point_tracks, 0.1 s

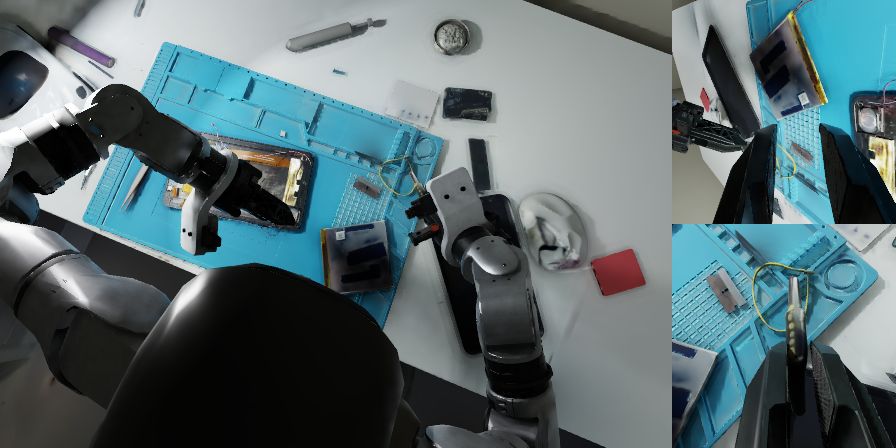R 122 -30 670, -30 -51 81, 90 -44 6, 12. L -70 -4 631, 65 45 61, -60 -18 78, 23. Camera 709, 0 -16 -99
0: (475.0, 251.2, 0.573)
1: (417.3, 206.5, 0.669)
2: (438.4, 196.1, 0.671)
10: (201.8, 171.1, 0.559)
11: (271.5, 217.6, 0.648)
12: (288.9, 223.6, 0.615)

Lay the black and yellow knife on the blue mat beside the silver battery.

0: (447.7, 244.7, 0.571)
1: (389.9, 204.2, 0.666)
2: (402.3, 195.9, 0.668)
10: (201.8, 171.2, 0.559)
11: (271.3, 217.7, 0.648)
12: (289.1, 223.9, 0.614)
